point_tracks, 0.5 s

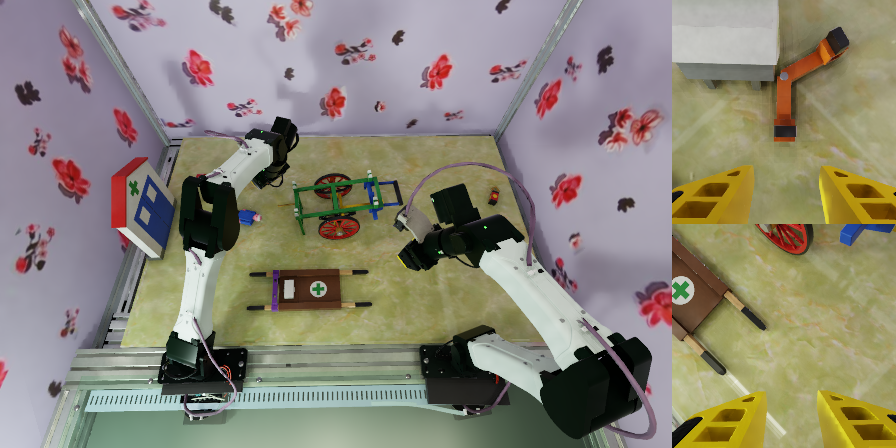R 169 63 765, -41 20 89, 68 -58 45, 29. L -216 -143 991, -36 14 92, 69 -63 36, 37. Camera 847, 0 -50 -86
0: (444.8, 243.4, 0.658)
1: (402.3, 257.9, 0.754)
2: (414.5, 244.8, 0.776)
10: (271.5, 164.3, 0.880)
11: (271.7, 171.1, 1.001)
12: (257.1, 182.1, 0.981)

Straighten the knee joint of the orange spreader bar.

0: (444.8, 243.4, 0.658)
1: (402.1, 258.0, 0.754)
2: (414.7, 244.6, 0.776)
10: (271.5, 169.5, 0.918)
11: (270.6, 175.0, 1.038)
12: (256.1, 185.4, 1.016)
